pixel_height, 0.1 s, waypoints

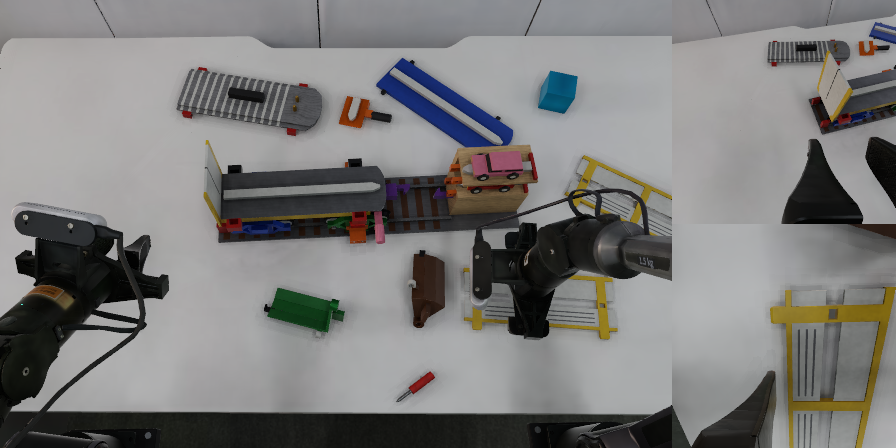R 266 805 220, 0 100 1, 8 0 100, 99. L -258 611 229, 14 64 75, 98 0 -18, 39. Camera 845, -1 92 38, 100 1 0

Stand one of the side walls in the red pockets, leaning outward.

R511294028501499500501 L124243234500499500501
